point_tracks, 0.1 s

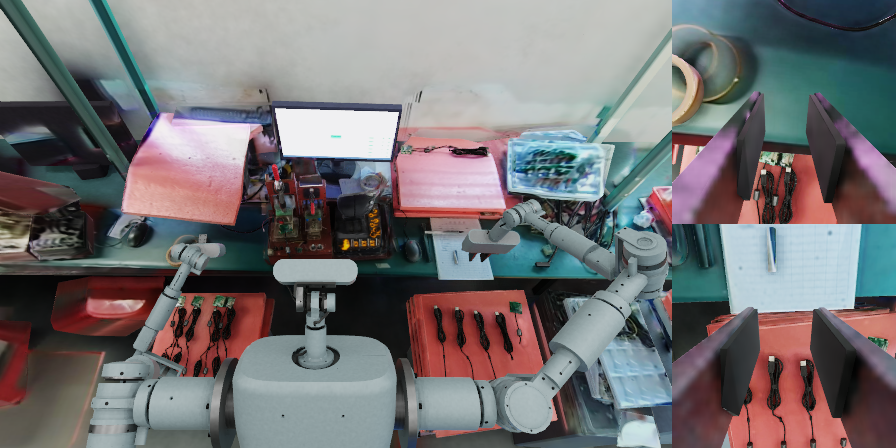R 498 116 1371, 1 43 90, 100 4 -3, 33. L -470 100 1459, -2 6 100, 100 -4 3, 28. Camera 1389, 0 -55 -84
0: (488.4, 243.7, 1.263)
1: (469.1, 256.5, 1.371)
2: (484.2, 257.2, 1.370)
10: (200.8, 250.8, 1.339)
11: (217.5, 250.2, 1.460)
12: (204.8, 250.7, 1.458)

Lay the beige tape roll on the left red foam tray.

0: (488.7, 243.9, 1.263)
1: (469.7, 256.7, 1.372)
2: (484.7, 257.3, 1.370)
10: (185.2, 250.3, 1.365)
11: (203.2, 251.3, 1.485)
12: (190.9, 251.4, 1.484)
